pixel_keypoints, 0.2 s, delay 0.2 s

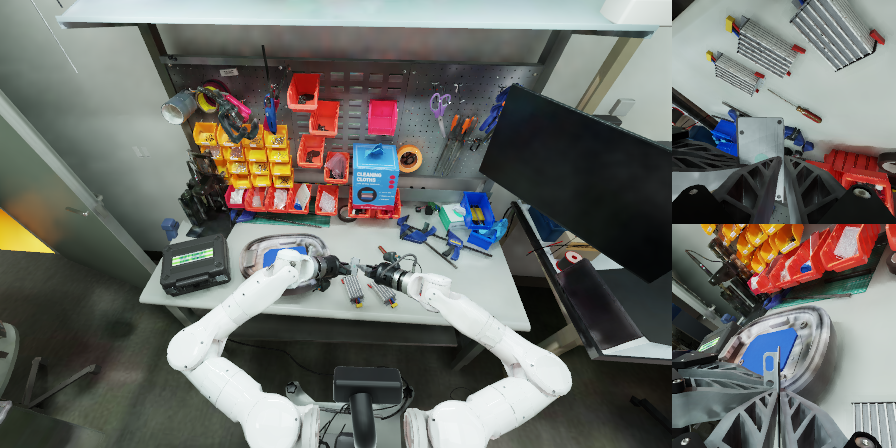R 83 157 1056, -74 -19 65, 64 8 76, 2. L 47 148 1067, 64 7 76, -74 -18 65, 2. Camera 1112, 0 -66 -75

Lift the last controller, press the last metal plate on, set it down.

R551580500519565492526565507 L491563500512560497514562504
